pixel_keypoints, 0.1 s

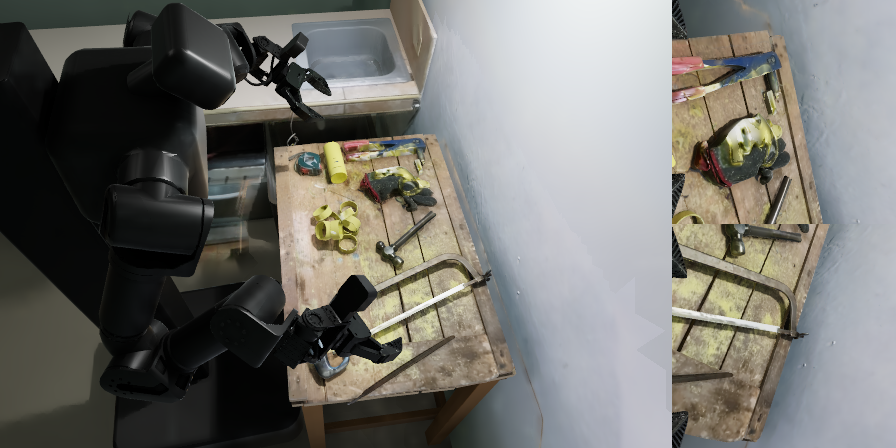R 107 189 943, 66 2 75, 55 68 -49, 95. L -11 -308 1297, 77 47 43, -19 81 -55, 95. Camera 1086, 0 -58 -82

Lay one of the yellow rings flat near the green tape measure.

R505628539518588541557641549 L459310499481380498498337494
